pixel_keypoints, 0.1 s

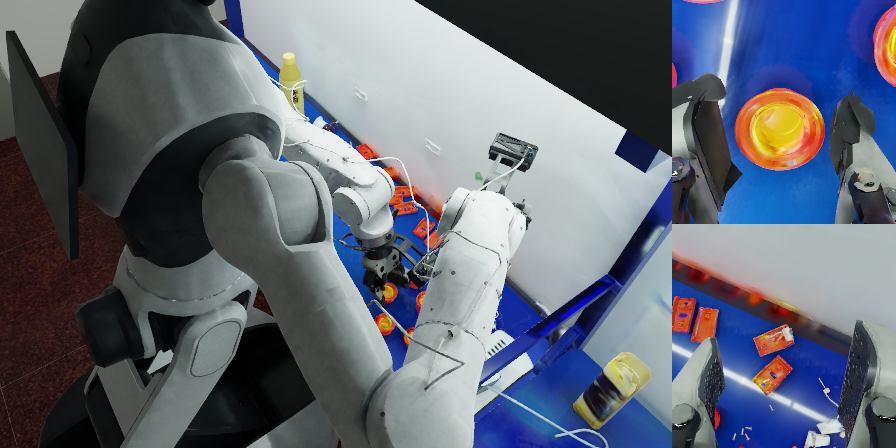R 296 -30 935, 41 -15 90, 86 39 -33, 59. L 111 141 1089, 26 79 56, -65 57 -50, 48. Camera 941, 0 -66 -75

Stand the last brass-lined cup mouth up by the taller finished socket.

R658489495645461497691488494 L541530489542613488564579491
